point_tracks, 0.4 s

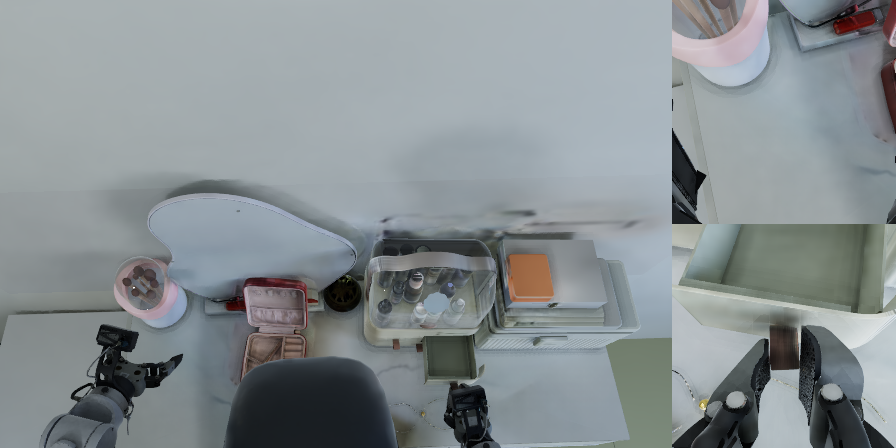R 267 372 1177, -17 -56 81, 98 -18 9, 18. L -383 259 1099, 19 -44 88, 98 19 -11, 121. Camera 1299, 0 -45 -89
0: (476.9, 439.0, 1.080)
1: (447.9, 392.7, 1.176)
2: (464.1, 389.2, 1.179)
10: (120.4, 389.5, 0.994)
11: (183.7, 355.6, 1.091)
12: (120.4, 341.2, 1.107)

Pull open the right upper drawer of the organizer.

0: (477.8, 442.3, 1.078)
1: (452.5, 394.9, 1.174)
2: (461.1, 393.0, 1.176)
